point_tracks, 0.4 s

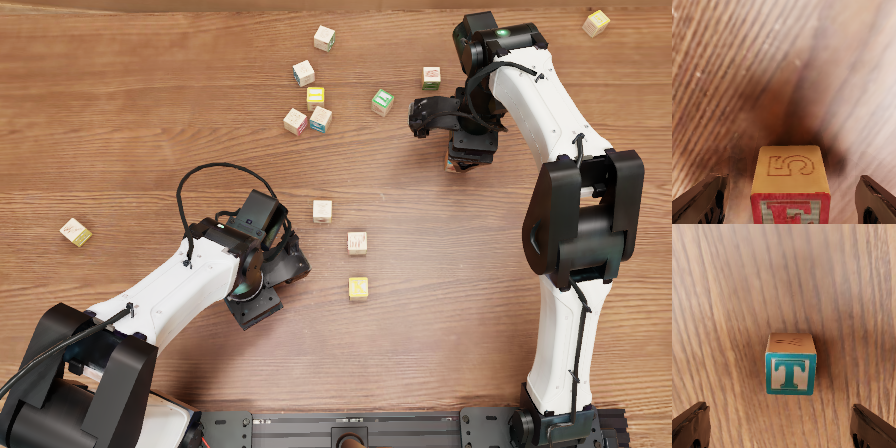R 206 -123 917, -1 35 94, 11 -93 35, 65. L -130 115 882, -1 34 94, 54 79 -28, 57. Camera 895, 1 -33 -94
0: (481.1, 108.7, 0.805)
1: (461.7, 172.1, 0.902)
2: (463.4, 125.8, 0.932)
10: (241.5, 278.6, 0.769)
11: (265.6, 318.4, 0.871)
12: (240.9, 277.6, 0.893)

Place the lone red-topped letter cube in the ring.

0: (481.0, 108.6, 0.805)
1: (461.6, 172.3, 0.902)
2: (463.4, 125.3, 0.932)
10: (241.6, 278.7, 0.771)
11: (258.7, 308.1, 0.878)
12: (246.3, 288.4, 0.888)
